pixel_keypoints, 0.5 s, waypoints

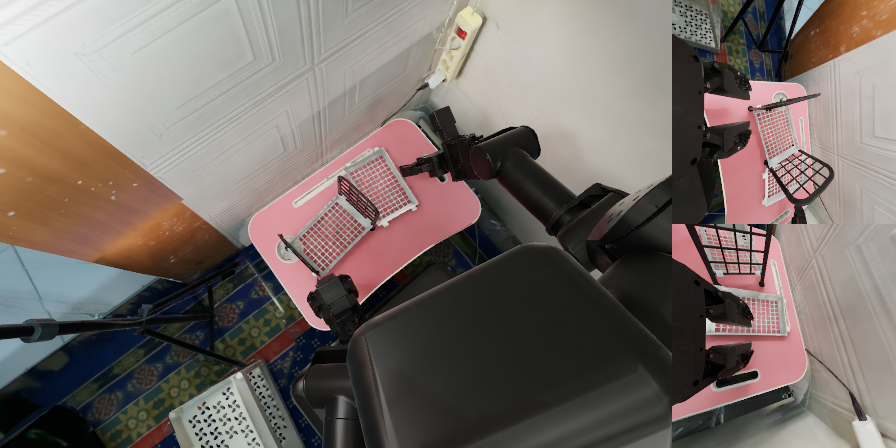R 208 -162 1136, -43 -5 90, 83 -41 37, 30. L -22 154 993, -28 -32 91, 87 -48 10, 41. Camera 1153, -1 -23 -97

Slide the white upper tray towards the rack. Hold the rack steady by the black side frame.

R600410505567419506578412503 L506631510501586508483602509
